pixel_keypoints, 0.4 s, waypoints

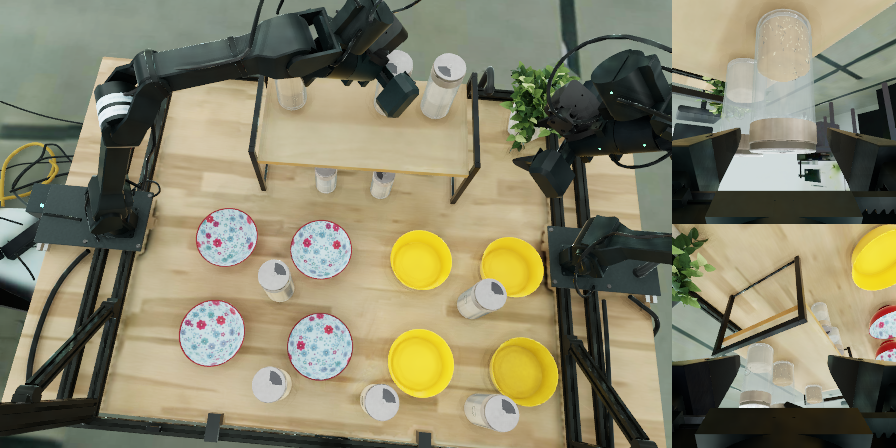R 310 -127 738, -48 -6 88, -59 76 -27, 80. L 103 -269 804, 65 -18 74, -53 -81 27, 79. Camera 926, 2 -32 -95

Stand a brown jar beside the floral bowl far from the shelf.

R770367500711344501679416499 L519259505557256494568278515
